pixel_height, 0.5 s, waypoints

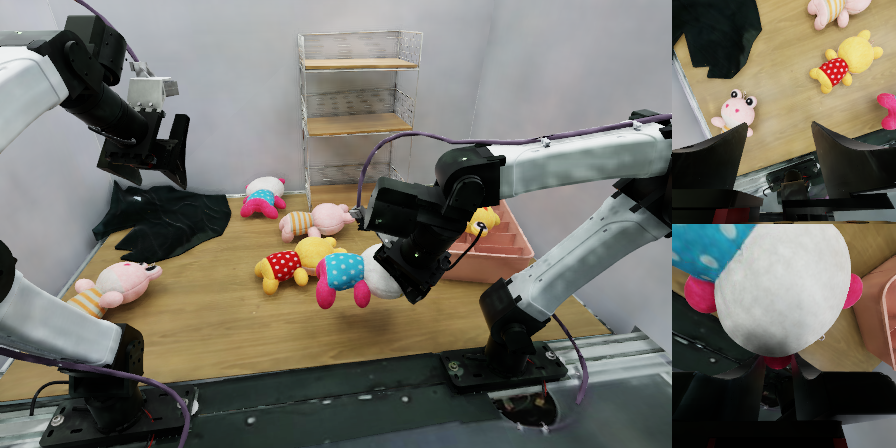R 137 413 485, -18 87 46, 63 -26 73, 29. L -303 243 580, 13 72 69, 98 0 -18, 81. Camera 533, 0 50 86, 100 0 0

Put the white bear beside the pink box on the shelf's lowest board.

R414250177499506508471 L160177289500500500501
